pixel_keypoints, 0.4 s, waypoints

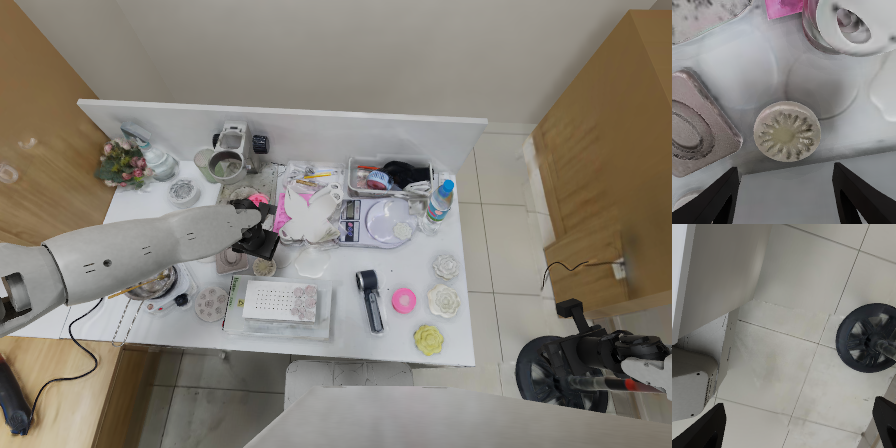R 508 280 754, -4 26 97, 96 -26 11, 89. L -201 74 885, -2 41 91, 96 26 -10, 57. Base. Head 0 66. Camera 936, 1 -40 -92

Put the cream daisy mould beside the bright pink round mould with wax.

R765693500700695499744672501 L416536526442562525408553522 B500500500 E500500
